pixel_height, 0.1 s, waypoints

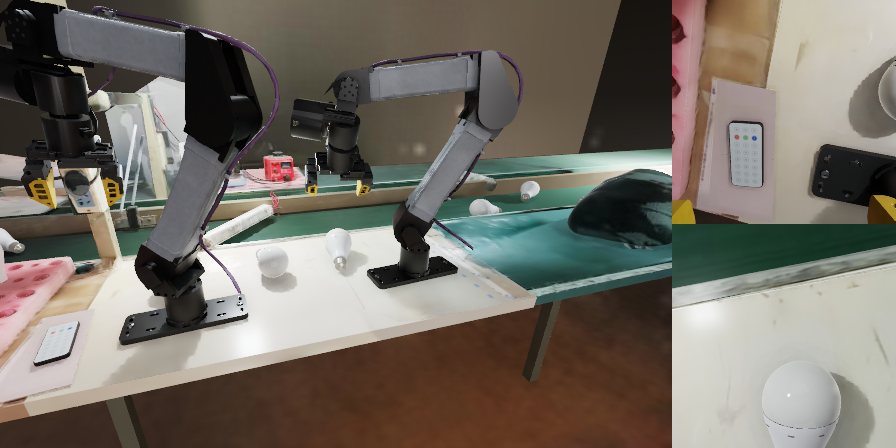R 2 203 722, -8 87 50, 99 3 11, 92. L -413 156 501, -18 98 10, 86 11 51, 64. Camera 366, 0 37 93, 100 0 0

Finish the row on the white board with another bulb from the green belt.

R339190163502500495501 L082199210499500499501
